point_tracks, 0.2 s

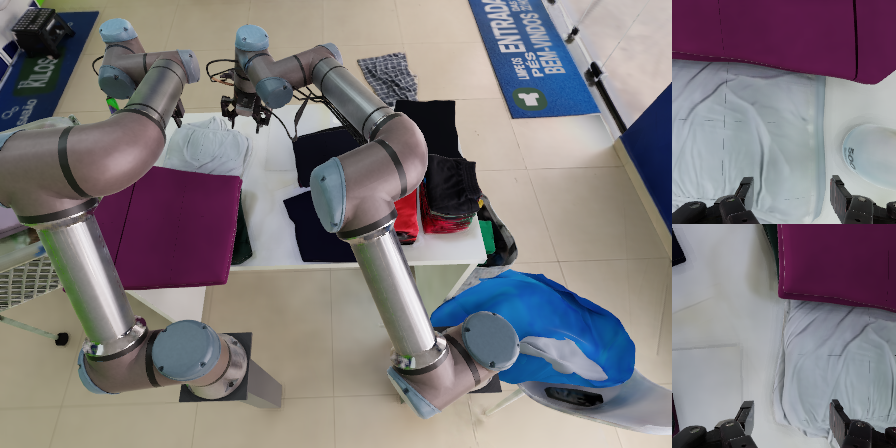R -274 -293 1150, -26 45 85, -97 -15 -21, 67. L -521 -310 1179, 2 49 87, -100 -2 3, 67. Camera 1011, -1 -49 -87
0: (247.7, 97.8, 1.047)
1: (259.9, 130.0, 1.159)
2: (230.7, 124.1, 1.141)
10: (150.8, 93.2, 1.074)
11: (153.9, 123.7, 1.180)
12: (181.7, 124.1, 1.178)

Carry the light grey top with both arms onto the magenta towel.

0: (240.9, 101.0, 1.058)
1: (253.7, 132.7, 1.169)
2: (224.4, 126.8, 1.151)
10: (150.7, 93.6, 1.077)
11: (153.8, 123.9, 1.182)
12: (181.6, 124.3, 1.180)
